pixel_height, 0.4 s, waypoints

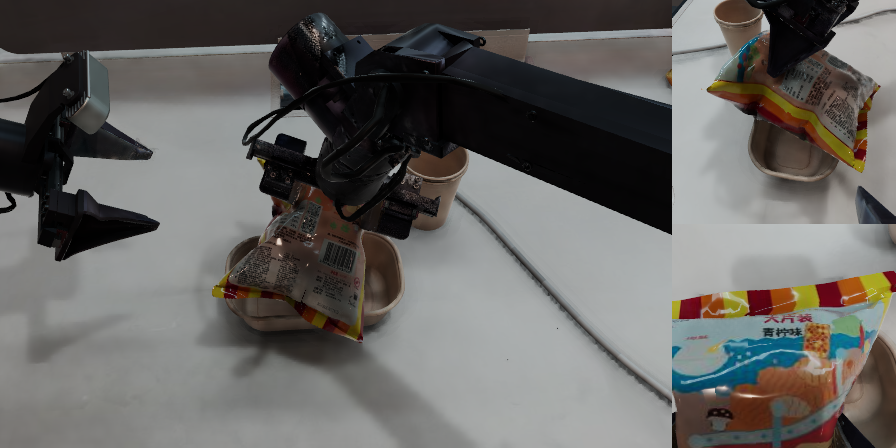R -6 496 454, -18 91 38, 95 27 -18, 68. L -176 442 432, 83 52 20, 24 -1 -97, 87. Camera 626, 0 75 66, 100 0 0

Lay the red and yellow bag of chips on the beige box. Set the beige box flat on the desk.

R330219115500501499496 L141186187500501498501
